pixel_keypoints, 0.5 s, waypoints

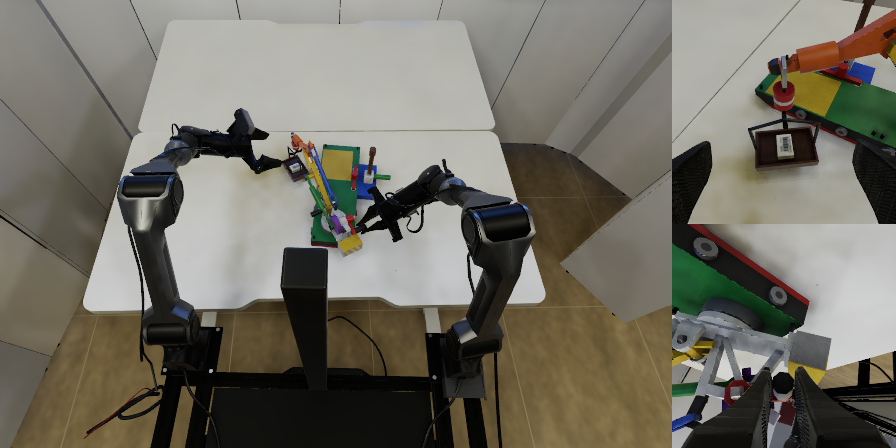R 74 6 993, -67 44 59, 43 89 -18, 14. L -178 -204 1063, 77 -4 64, 41 79 -45, 99. Camera 968, 2 -50 -87

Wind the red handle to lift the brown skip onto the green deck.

R567466476526490477531505479 L394383500444414498428364502
